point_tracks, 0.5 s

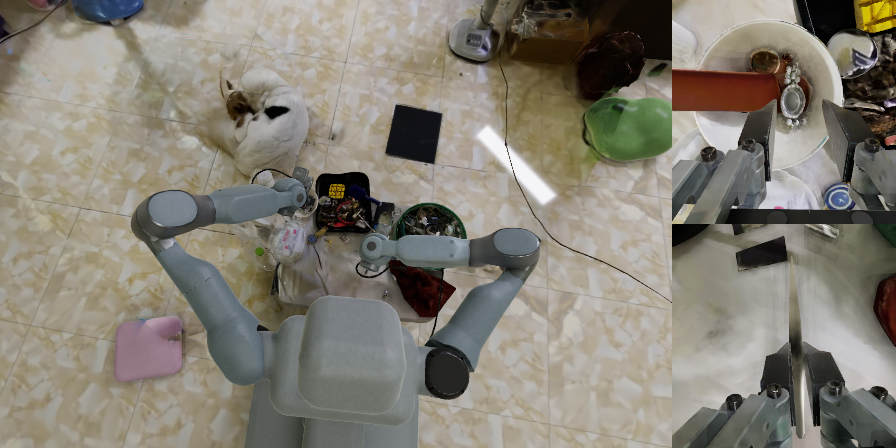R 132 122 1300, 7 17 98, 92 38 -13, 8. L -105 -86 1304, 9 -1 100, 96 28 -9, 30. Camera 1311, 1 -32 -95
0: (373.5, 254.7, 1.183)
1: (368.7, 256.1, 1.302)
2: (375.9, 259.2, 1.299)
10: (300.8, 198.2, 1.185)
11: (313.6, 202.2, 1.302)
12: (300.5, 198.4, 1.306)

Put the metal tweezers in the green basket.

0: (377.6, 250.7, 1.153)
1: (373.2, 252.6, 1.273)
2: (378.5, 254.8, 1.270)
